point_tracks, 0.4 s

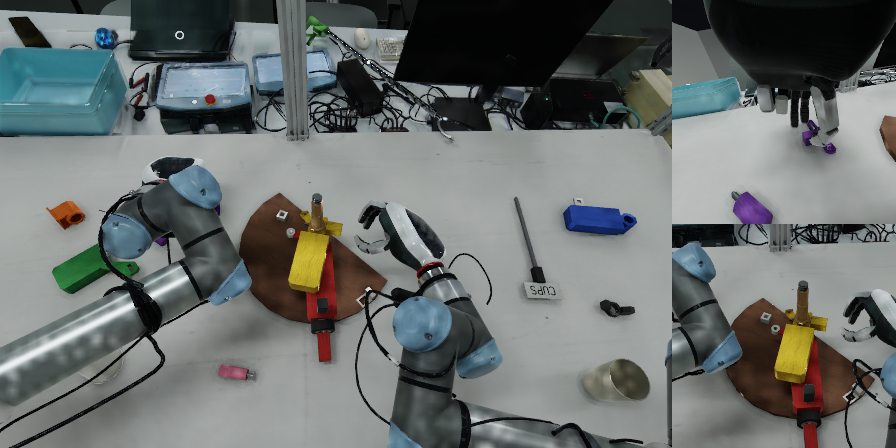R 56 12 828, -91 -2 41, 23 -85 47, 33, tips -29 111 190, -30 159 192, -52 159 185, -19 106 114, -62 116 85. L -345 -68 942, 45 37 81, 17 85 -49, 41, tips -66 -100 179, -64 -161 181, -84 -159 173, -37 -102 119, -79 -117 77. Camera 844, 5 -50 -86
0: (415.0, 231.1, 0.779)
1: (358.8, 240.1, 0.816)
2: (363.5, 219.5, 0.841)
3: (-0.029, 0.111, 0.190)
4: (-0.030, 0.159, 0.192)
5: (-0.052, 0.159, 0.185)
6: (-0.019, 0.106, 0.114)
7: (-0.062, 0.116, 0.085)
10: (160.5, 174.5, 0.845)
11: (199.8, 207.4, 0.927)
12: (199.9, 187.6, 0.957)
13: (-0.066, -0.100, 0.179)
14: (-0.064, -0.161, 0.181)
15: (-0.084, -0.159, 0.173)
16: (-0.037, -0.102, 0.119)
17: (-0.079, -0.117, 0.077)

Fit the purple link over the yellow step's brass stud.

0: (415.1, 231.2, 0.779)
1: (358.6, 241.4, 0.814)
2: (363.9, 218.2, 0.843)
3: (-0.029, 0.112, 0.190)
4: (-0.030, 0.159, 0.191)
6: (-0.018, 0.106, 0.114)
10: (161.7, 175.4, 0.849)
11: (200.7, 207.6, 0.932)
12: (200.8, 188.7, 0.961)
